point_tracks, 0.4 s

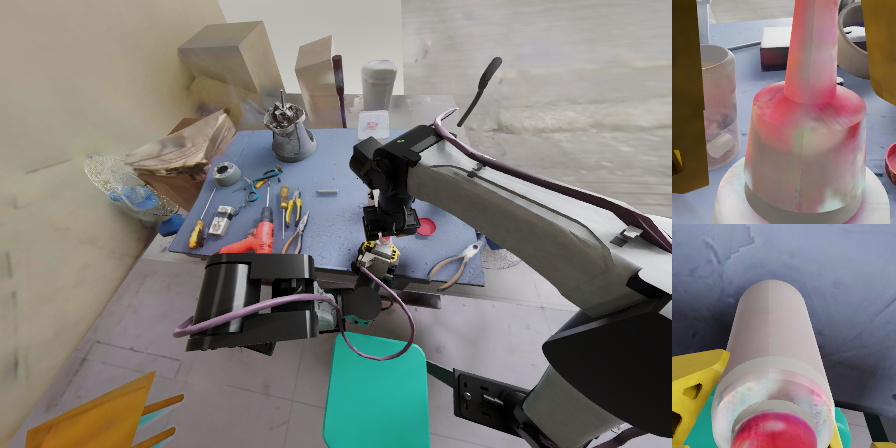R 120 25 471, 11 47 87, 99 -15 -5, 49. L 119 57 510, 41 -79 46, 91 29 -30, 41. Camera 568, -12 -48 -87
0: (393.2, 207.0, 0.367)
1: (371.8, 236.8, 0.473)
2: (400.7, 232.4, 0.470)
10: (366.5, 289.9, 0.455)
11: (393.9, 249.9, 0.500)
12: (370.8, 242.2, 0.519)

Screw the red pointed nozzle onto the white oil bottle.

0: (392.0, 206.5, 0.367)
1: (377.8, 235.6, 0.472)
2: (393.0, 233.5, 0.470)
10: (366.0, 290.0, 0.451)
11: (390.9, 249.0, 0.500)
12: (373.1, 242.9, 0.513)
